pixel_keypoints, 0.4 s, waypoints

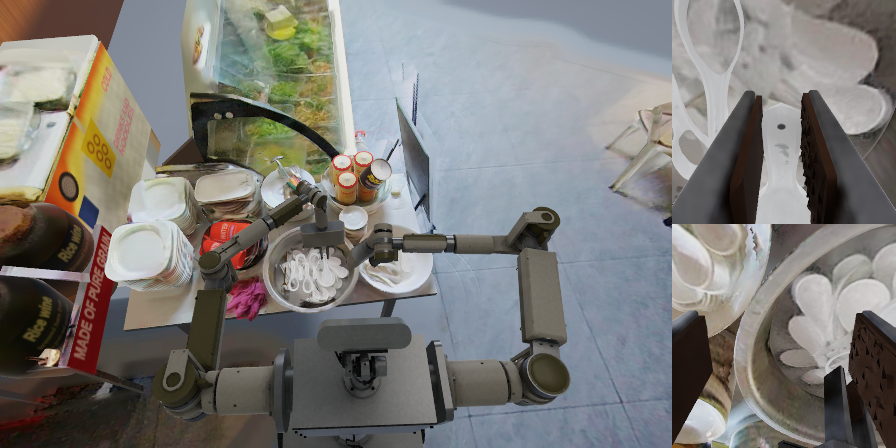R 87 118 1299, -14 35 93, -78 54 -32, 55. L -43 116 1413, 3 64 77, 99 -10 5, 14. Camera 1385, -2 -52 -85

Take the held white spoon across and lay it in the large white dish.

R532536500532543499518559501 L498502472503529476498534473
